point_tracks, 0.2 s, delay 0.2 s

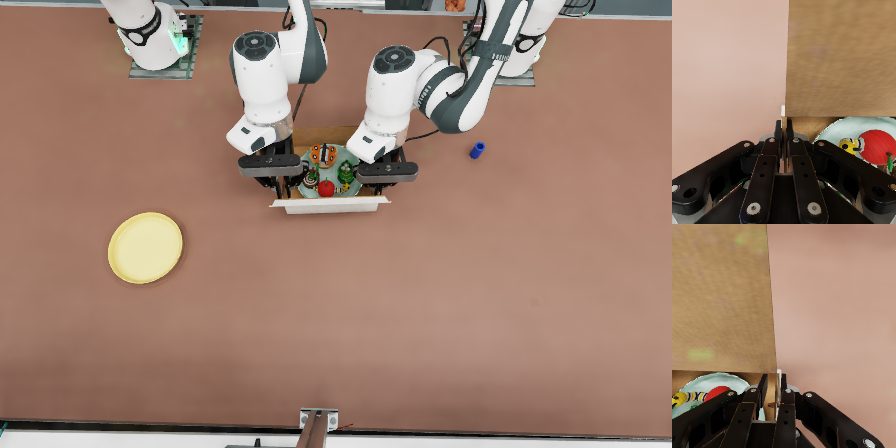R -124 -76 889, 2 64 77, -100 4 0, 20. L 102 -81 917, 1 57 82, -100 3 -1, 6. Camera 927, 0 -32 -95
0: (276.6, 152.6, 0.797)
1: (292.5, 191.9, 0.889)
2: (275.5, 192.6, 0.889)
10: (382.3, 156.1, 0.818)
11: (372.4, 191.3, 0.917)
12: (383.1, 191.0, 0.917)

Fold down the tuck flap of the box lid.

0: (246.1, 138.5, 0.733)
1: (270.0, 178.0, 0.831)
2: (252.6, 177.7, 0.836)
10: (382.4, 156.1, 0.818)
11: (373.7, 191.3, 0.917)
12: (381.9, 191.0, 0.917)
